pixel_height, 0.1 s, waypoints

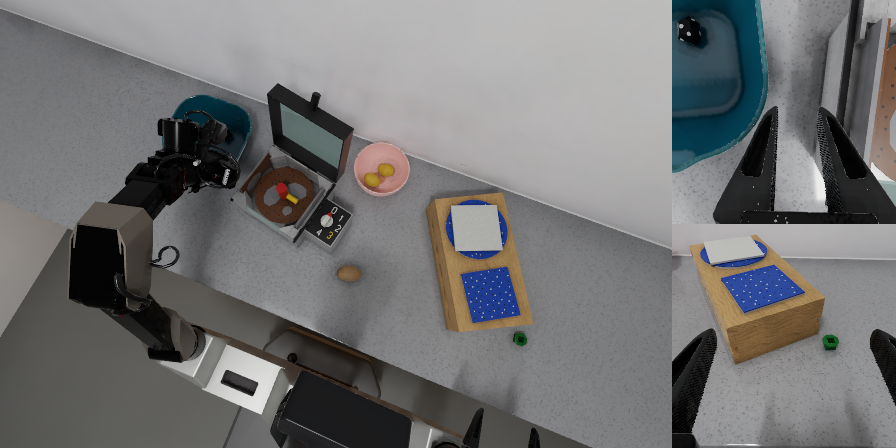R 318 702 -212, 34 11 93, 94 1 -35, 100. L -252 747 338, 29 80 52, 88 -1 -48, 26. Camera 907, 0 97 24, 100 0 0

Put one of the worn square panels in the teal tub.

L236171172502506500501
